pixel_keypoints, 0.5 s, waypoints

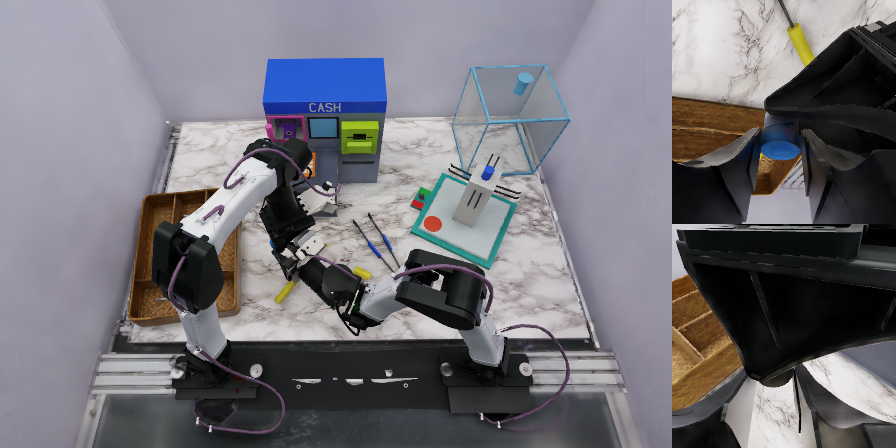R -128 56 931, -72 -64 26, 69 -64 35, 28. L -128 36 920, 14 59 80, 44 68 -58, 31. Camera 979, -1 -49 -87

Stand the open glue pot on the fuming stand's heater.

R482589497441541502448532492 L430474504448524515442519493
